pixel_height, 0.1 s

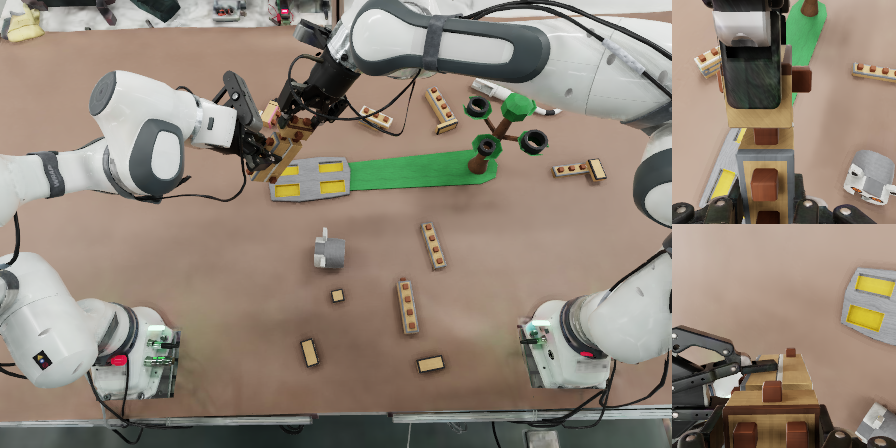R -86 690 466, -57 77 -29, 73 63 24, 63. L -143 746 438, 54 83 17, 39 -6 -92, 31. Camera 1032, -1 94 35, 100 1 0

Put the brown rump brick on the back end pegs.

R297128340500500500460 L272153286500500500469
